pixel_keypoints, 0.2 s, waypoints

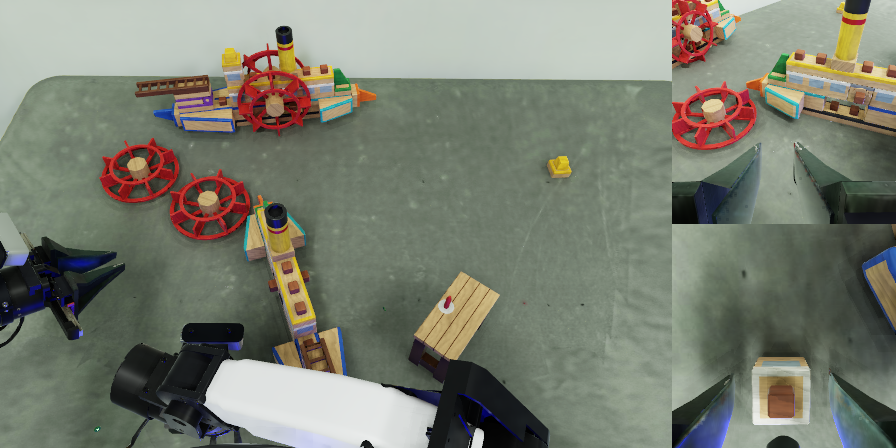R -131 240 675, -1 36 93, 100 1 1, 56. L -280 50 653, 70 -24 67, 64 62 -45, 19. Camera 708, 0 -58 -81

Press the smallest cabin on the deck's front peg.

R380772501385776501414776500 L170608500283573501271546498
